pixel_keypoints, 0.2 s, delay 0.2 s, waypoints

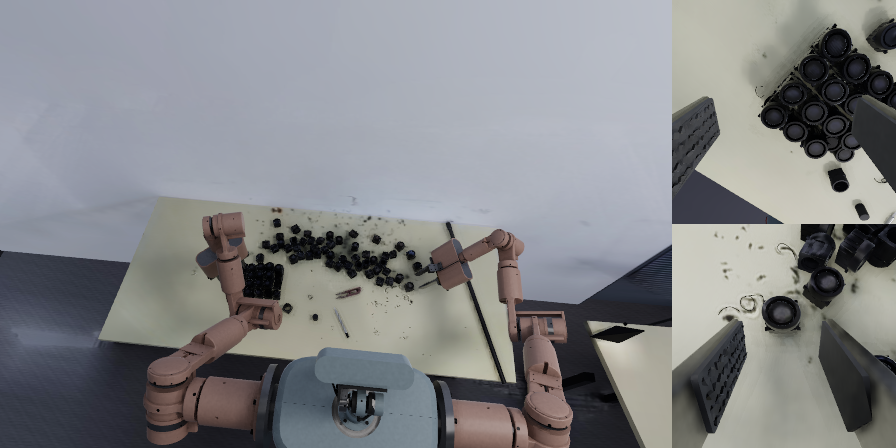R 307 202 1438, -61 49 62, -17 -85 50, 44. L -354 164 1356, -3 49 87, 79 -53 32, 82. Camera 1396, 1 -51 -86

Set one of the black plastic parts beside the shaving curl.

R605569514582604511576576515 L389550500410559500384585500
